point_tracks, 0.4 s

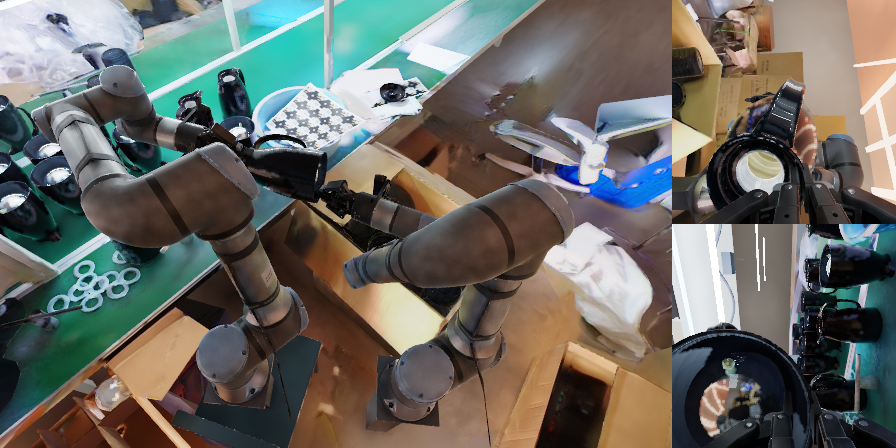R -51 -87 933, -90 -34 27, 3 57 82, 16. L -215 -173 876, 97 25 -5, 10 -55 -83, 6. Camera 1045, 2 -56 -83
0: (358.5, 205.7, 0.900)
1: (315.8, 186.0, 0.918)
2: (316.8, 194.9, 0.947)
10: (201.8, 141.5, 0.882)
11: (247.6, 149.4, 0.865)
12: (248.8, 156.9, 0.887)

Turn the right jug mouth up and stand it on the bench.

0: (387.6, 204.8, 0.905)
1: (344.6, 185.4, 0.923)
2: (344.7, 194.3, 0.953)
10: (195.7, 136.7, 0.895)
11: (241.3, 147.2, 0.886)
12: (241.9, 152.8, 0.902)
